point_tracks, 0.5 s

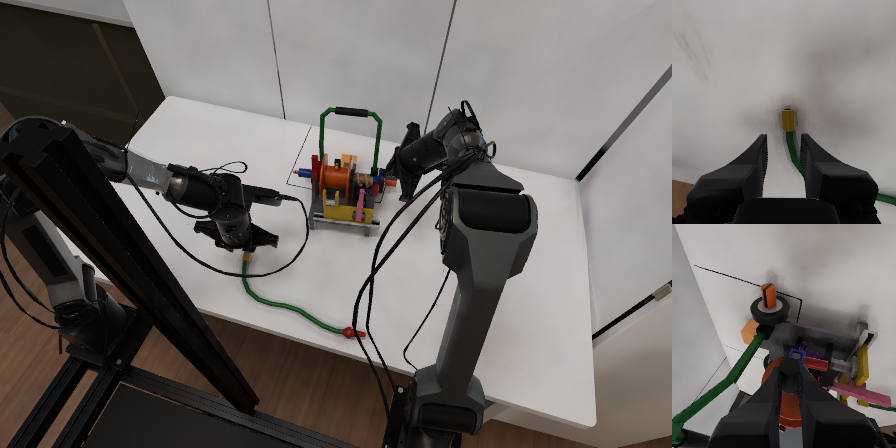R 121 -111 879, -38 18 91, -14 96 -25, 15. L -200 49 868, -8 43 90, 98 19 0, 29. Camera 799, 0 -57 -82
0: (424.3, 153.6, 0.770)
1: (393.0, 164.9, 0.883)
2: (391.2, 180.0, 0.874)
10: (233.5, 223.0, 0.760)
11: (253.0, 249.4, 0.868)
12: (230.1, 245.0, 0.868)

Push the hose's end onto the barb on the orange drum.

0: (424.3, 153.7, 0.770)
1: (392.6, 168.2, 0.881)
2: (391.6, 176.8, 0.876)
10: (232.6, 231.5, 0.752)
11: (255.0, 251.2, 0.865)
12: (231.9, 248.2, 0.865)
